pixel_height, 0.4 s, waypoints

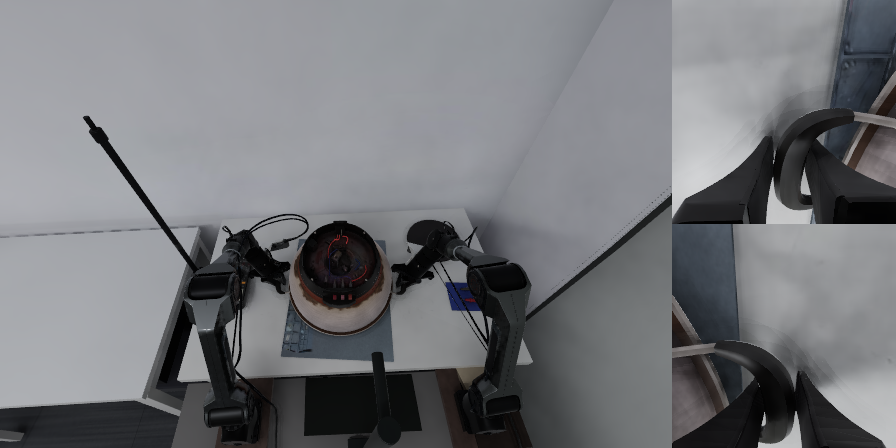R 198 873 485, -38 92 -8, 92 38 1, 19. L -211 870 497, 35 93 -6, 94 -35 2, 20. Camera 891, -2 76 65, 100 2 0

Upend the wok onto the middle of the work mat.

R403289026490495502481 L279288027489509495480
